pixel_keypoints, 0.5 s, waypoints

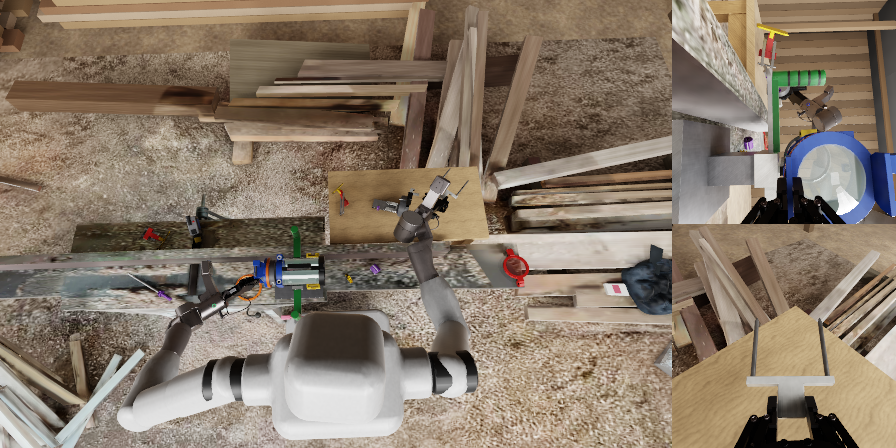R 373 -98 1304, 59 -42 69, 76 58 -29, 26. L -250 175 1235, 85 -50 16, -1 -32 -95, 5. Camera 1349, -1 -32 -95

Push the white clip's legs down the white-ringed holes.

R586515478599468437605471439 L394606500425577504427579496
